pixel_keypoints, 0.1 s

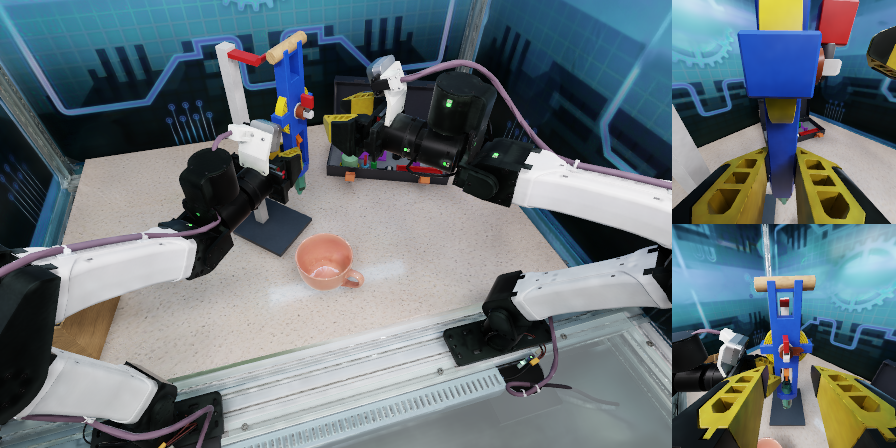R 4 -169 585, -86 -39 33, 51 -65 57, 46. L -82 -128 666, 50 -65 57, 87 38 -32, 22. Camera 694, 0 -66 -75

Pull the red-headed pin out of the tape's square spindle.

R574372500490353498514320502 L404450507453392511444387501
